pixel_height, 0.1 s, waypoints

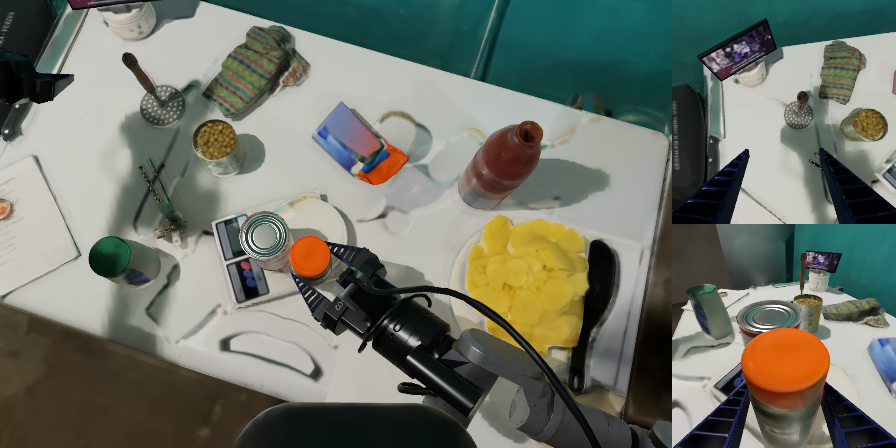R -41 799 131, -76 27 59, 61 0 79, 62. L -396 653 375, 26 79 55, 91 0 -43, 72. Camera 910, 0 97 23, 100 0 0

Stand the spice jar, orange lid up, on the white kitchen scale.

R308260106501499500460 L046067256500500500501
